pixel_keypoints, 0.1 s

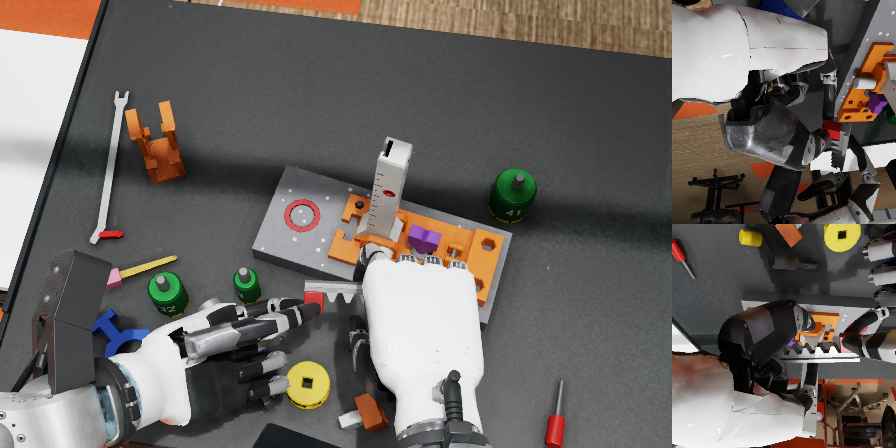R 16 60 660, -31 -4 95, 8 -100 -2, 26, tips 11 84 182, 0 125 182, -11 82 116, -28 85 117, -46 87 119. L -15 63 650, 95 -32 3, 5 4 -100, 8, tips 6 -89 181, -4 -116 177, -16 -84 118, -33 -83 117, -51 -87 118. Camera 765, 0 -41 -91

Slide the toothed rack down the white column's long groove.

R590649452520659461526553459t500500500i500500500 L332700504477627516476622503t500500500m500500500
